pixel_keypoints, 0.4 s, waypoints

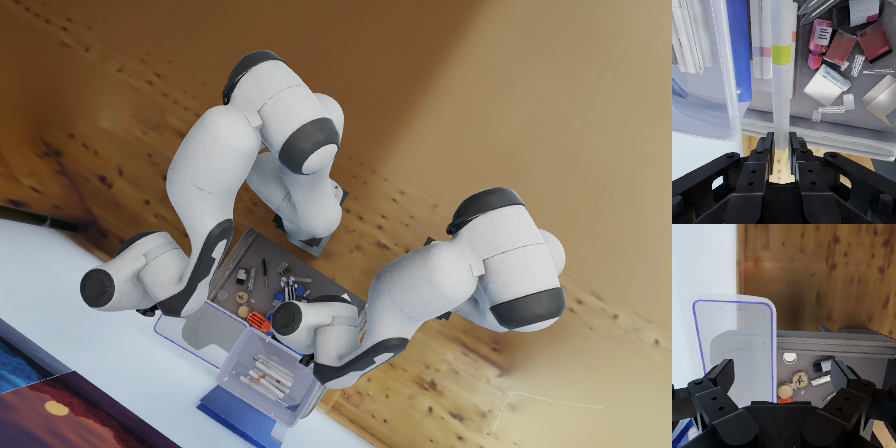R -420 165 1021, 0 16 99, 50 -86 14, 85. L -41 335 1083, 18 45 88, 46 -82 32, 13. Camera 1259, 0 -16 -99

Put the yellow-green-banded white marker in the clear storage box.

R317595500326624499350567500 L436725494450733489446744491
